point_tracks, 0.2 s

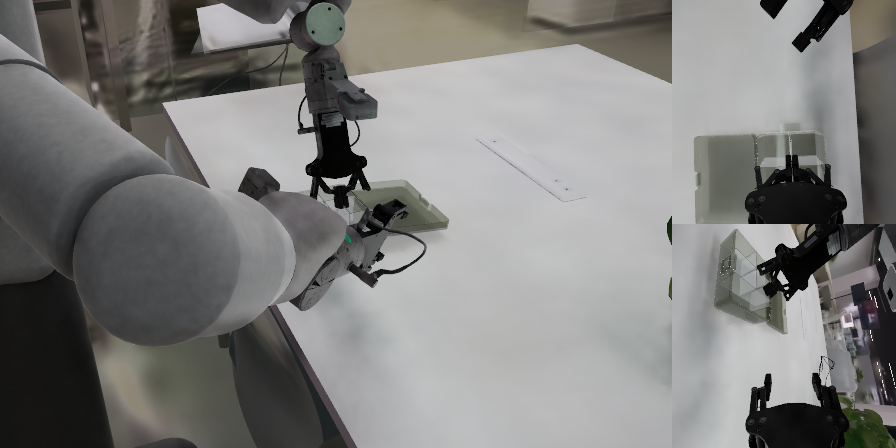R 64 13 936, 43 -11 90, 45 -83 -31, 58. L 8 -34 1091, 14 97 18, -93 19 -32, 1. Camera 613, 0 -86 -51
0: (347.4, 246.7, 0.828)
1: (371.4, 259.1, 0.948)
2: (400.2, 208.9, 0.924)
10: (329.8, 121.8, 1.070)
11: (334.9, 202.9, 1.088)
12: (347.8, 200.3, 1.094)

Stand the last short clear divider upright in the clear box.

0: (347.3, 246.6, 0.828)
1: (371.3, 259.1, 0.948)
2: (400.1, 209.0, 0.924)
10: (329.8, 124.2, 1.072)
11: (335.2, 204.9, 1.090)
12: (347.5, 202.5, 1.096)
